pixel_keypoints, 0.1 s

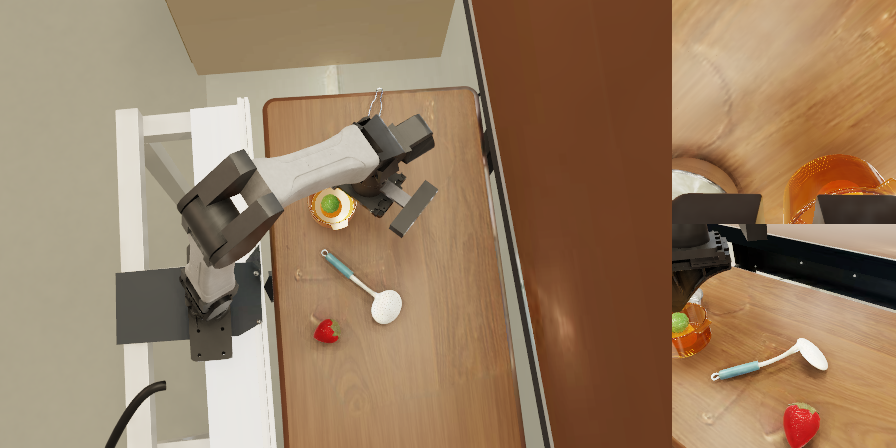R 15 -73 1287, -2 25 97, -61 76 -21, 3. Camera 1298, 0 -23 -97

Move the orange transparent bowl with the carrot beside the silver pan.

R537384483536412485534427486
